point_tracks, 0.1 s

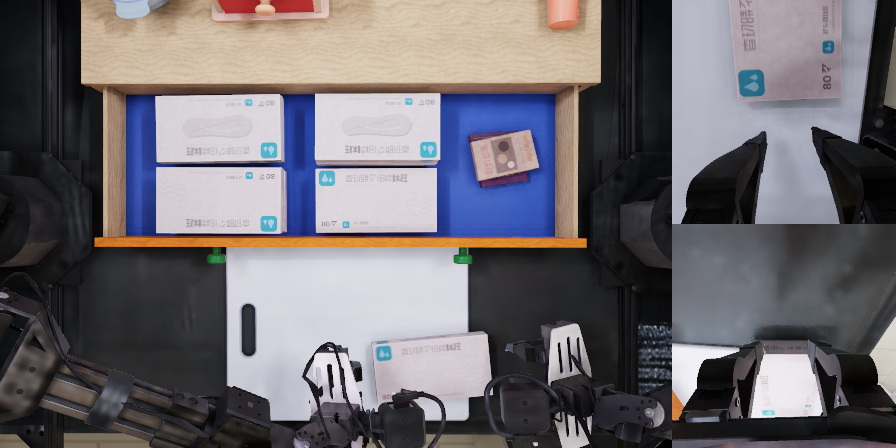R 253 197 703, -33 2 94, 10 100 1, 34. L 24 223 706, 34 -5 94, 10 100 2, 35. Camera 755, -1 1 -100
0: (583.7, 387.9, 0.590)
1: (513.7, 344.4, 0.702)
2: (517.4, 382.7, 0.703)
10: (321.8, 416.2, 0.594)
11: (355.1, 400.6, 0.707)
12: (351.4, 362.4, 0.706)

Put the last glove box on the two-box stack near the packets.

0: (578.7, 386.9, 0.596)
1: (510.2, 343.9, 0.709)
2: (513.9, 381.7, 0.710)
10: (325.7, 414.0, 0.601)
11: (358.6, 398.8, 0.713)
12: (355.0, 361.3, 0.712)
